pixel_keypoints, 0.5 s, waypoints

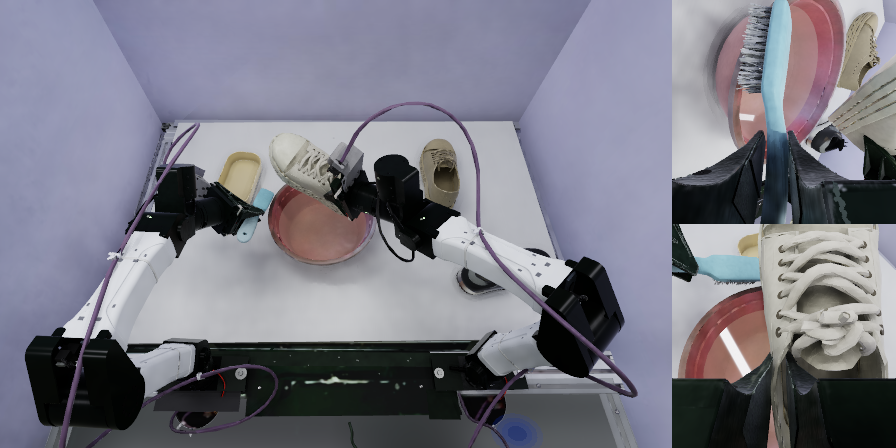R -15 -65 761, -79 -33 52, 54 -77 33, 7. L -181 -23 794, 45 -22 87, 52 -73 -45, 17. Camera 849, 0 -50 -86

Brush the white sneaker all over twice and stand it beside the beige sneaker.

R554465456502446463506435459 L418495426463503435459515418
